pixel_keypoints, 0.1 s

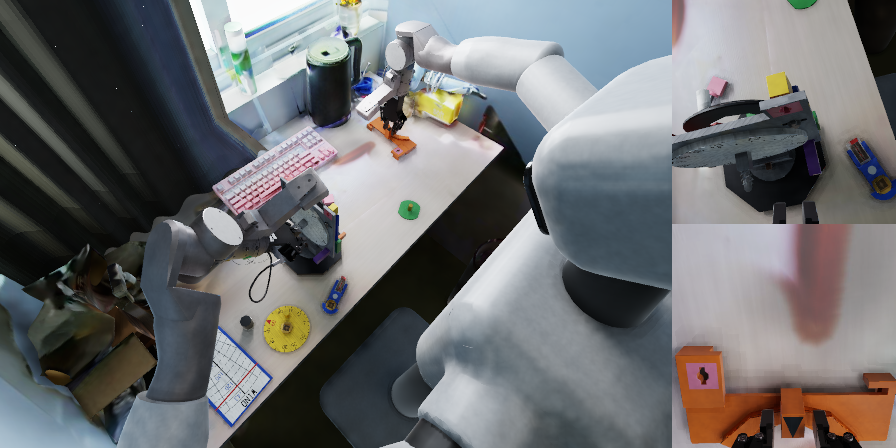R 168 -297 1062, -1 51 86, -65 -66 39, 27. L -73 26 670, 38 2 92, 58 78 -26, 11. Camera 798, 0 -52 -85

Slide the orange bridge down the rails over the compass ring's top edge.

R560312503558365504549355501 L428521500467529500459510500
